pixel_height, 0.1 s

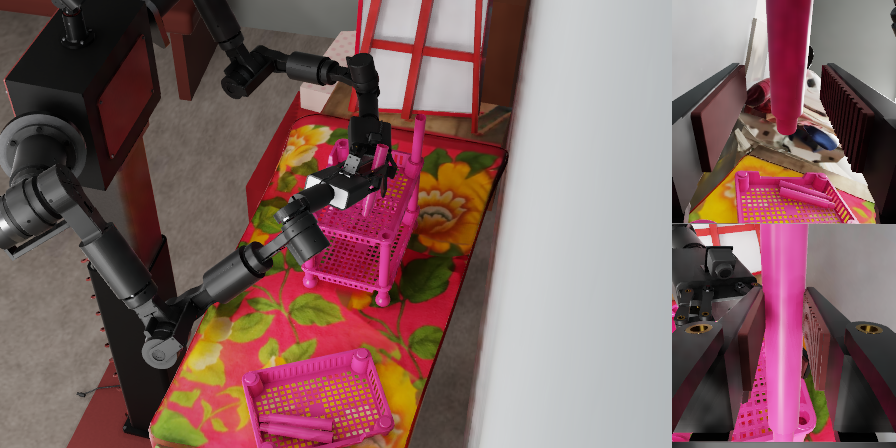R 84 1500 1534, 47 44 76, 85 -2 -52, 21. L 77 1563 1539, 0 -9 -100, -97 -23 2, 45. Camera 1961, 0 74 68, 100 0 0

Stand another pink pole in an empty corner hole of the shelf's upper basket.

R376168461500500500479 L372193400500500500491
